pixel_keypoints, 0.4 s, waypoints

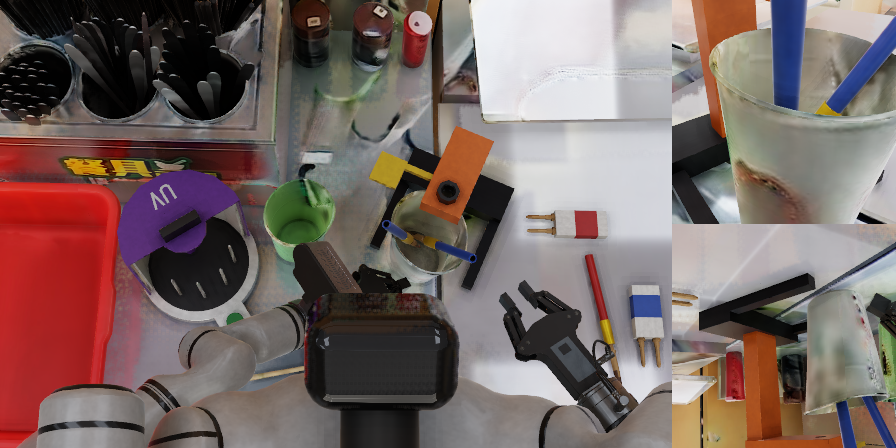R 218 89 1066, -53 -72 44, -84 48 -24, 21. L 92 86 1239, 70 -20 68, 50 82 -28, 0. Camera 1220, 0 -33 -95

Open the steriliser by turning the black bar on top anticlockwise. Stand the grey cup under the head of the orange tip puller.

R734722509688583501657611500 L510619500573594500566576500
